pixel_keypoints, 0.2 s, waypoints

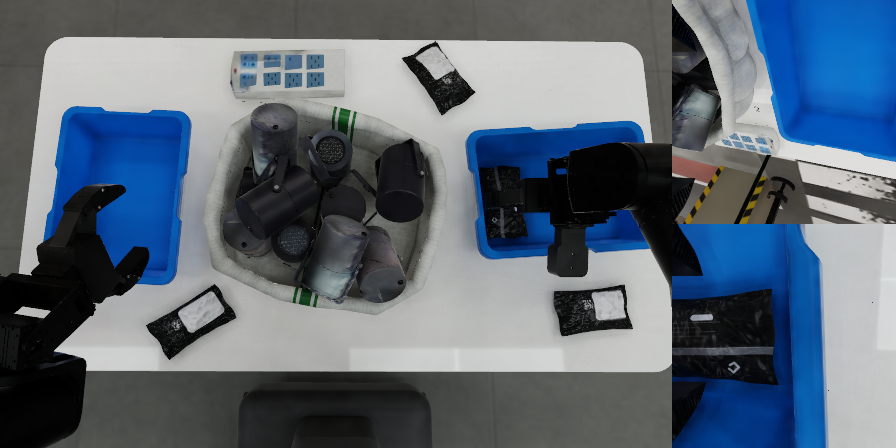R 323 -42 868, -9 2 100, -100 3 -9, 82. L -278 -14 659, 25 -55 79, -8 -83 -55, 94. Camera 874, 1 -17 -99

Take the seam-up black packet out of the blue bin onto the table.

R704461517699468515643471514 L245565500291433502315532498
